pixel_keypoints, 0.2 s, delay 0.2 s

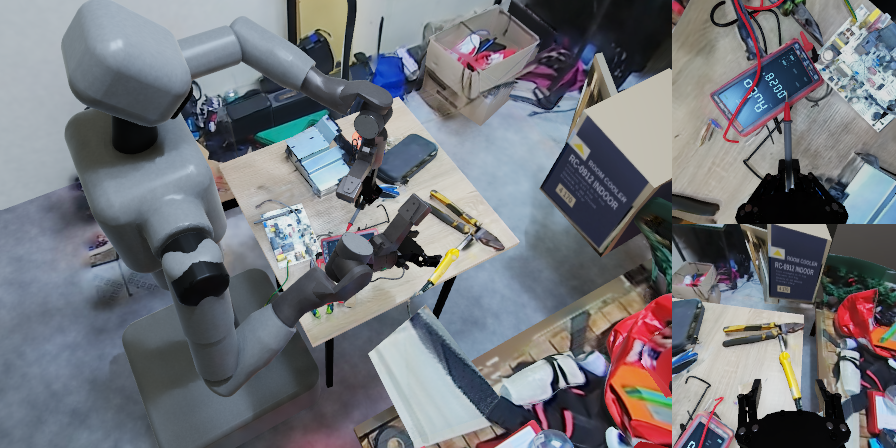R 200 50 1196, 68 -7 73, 58 66 -47, 70. L 62 -49 1356, -12 69 71, -90 -37 21, 9. Camera 1177, 1 -55 -84

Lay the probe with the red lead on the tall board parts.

L518422496509477493517478497
